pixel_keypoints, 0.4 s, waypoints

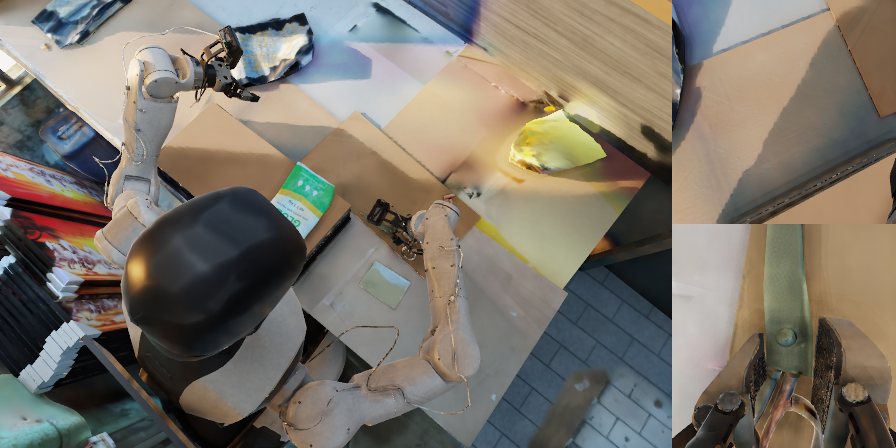R 174 21 1198, -32 8 94, 50 -83 24, 25. L -230 -390 1075, 74 -17 65, 42 87 -24, 120. Camera 1198, 0 -27 -96

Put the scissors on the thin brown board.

R577505514556518515561505512
